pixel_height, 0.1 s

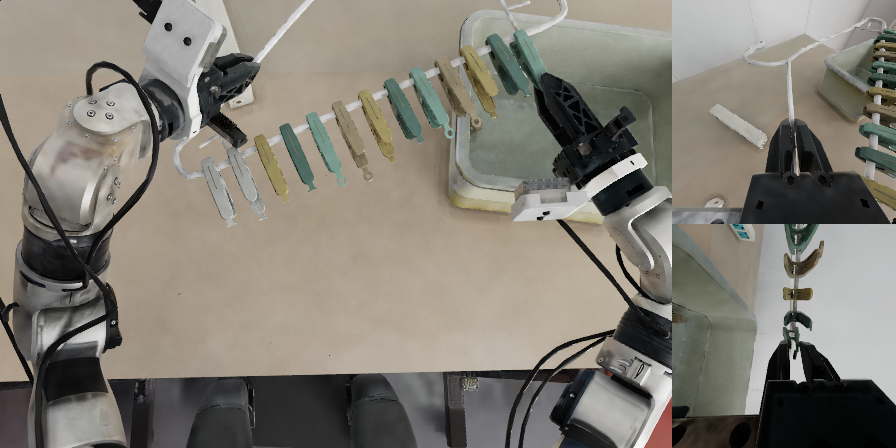R 221 486 257, -47 4 88, -13 -99 -2, 13. L -64 503 283, 57 50 66, 77 -3 -64, 6. Camera 701, 4 97 24, 100 -4 0

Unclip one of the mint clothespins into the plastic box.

R568117225501500501497 L248066198500500500494
